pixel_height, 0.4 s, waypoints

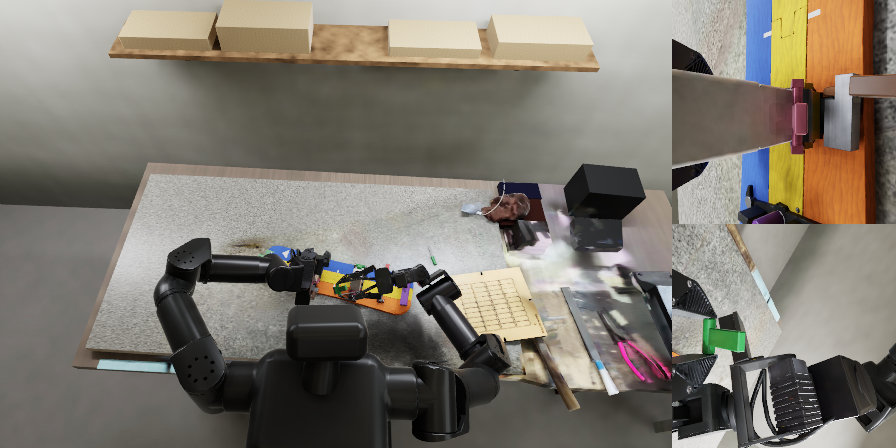R 15 1184 500, -98 16 -14, -20 -44 88, 32. L -60 1279 677, 15 74 66, -98 -1 22, 43. Camera 1344, 0 85 53, 100 0 0

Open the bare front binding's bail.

R341289160500500500468 L320251048500500500457
